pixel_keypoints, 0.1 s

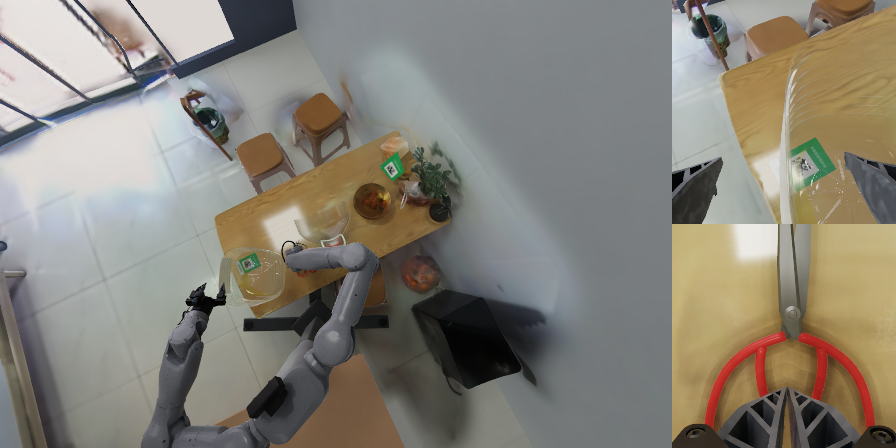R -169 190 1363, 0 17 99, 94 -35 6, 0. L -491 250 1074, -3 -55 84, 100 -1 3, 70. Camera 1402, 0 -17 -98

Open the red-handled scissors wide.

R464554502 L368628500390591500371592500
